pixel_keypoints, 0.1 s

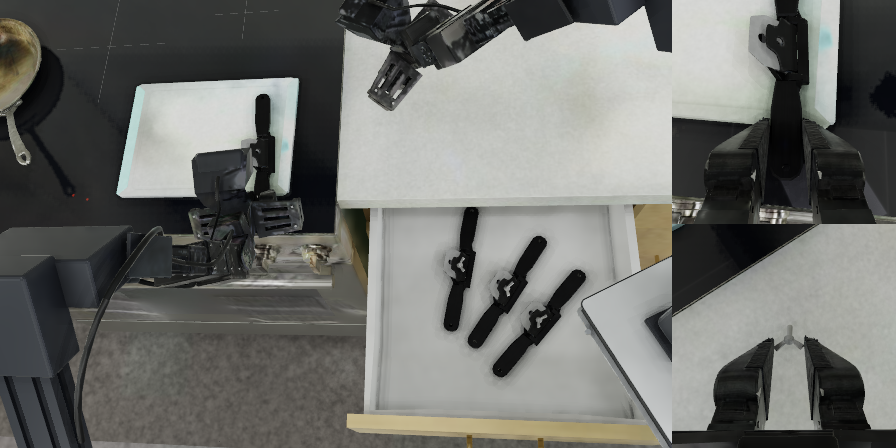R 82 -224 912, -22 -12 97, 56 -83 2, 23. L -110 -43 929, 7 -44 90, 99 -10 -12, 24. Camera 850, -16 -35 -92

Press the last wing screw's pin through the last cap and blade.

R557247490526294491537260494 L409512500436455501415458499
